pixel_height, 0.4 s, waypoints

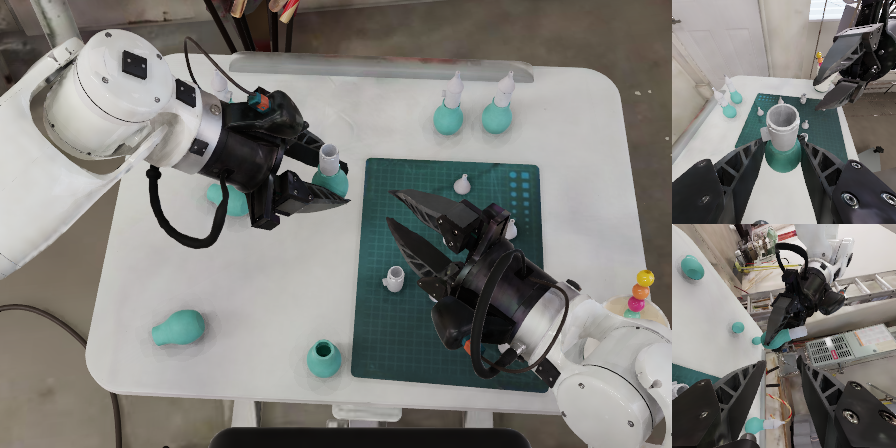R 43 676 394, -71 9 70, 15 -95 27, 37. L -22 698 438, 74 67 7, 7 2 -100, 37. Camera 855, -2 87 49, 100 2 0

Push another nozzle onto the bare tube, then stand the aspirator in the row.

R422249128439532534501 L346206116499500500463
